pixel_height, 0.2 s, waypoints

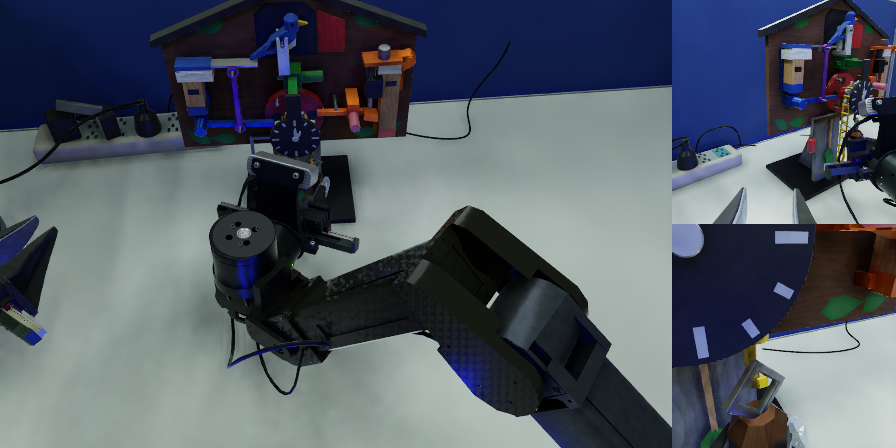R -31 516 540, 35 2 94, 94 -1 -35, 24. L -283 430 385, 53 -14 84, 85 0 -53, 22. Camera 618, 0 73 68, 100 0 0

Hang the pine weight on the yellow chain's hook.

R310187099500500500476 L038233188500500500499
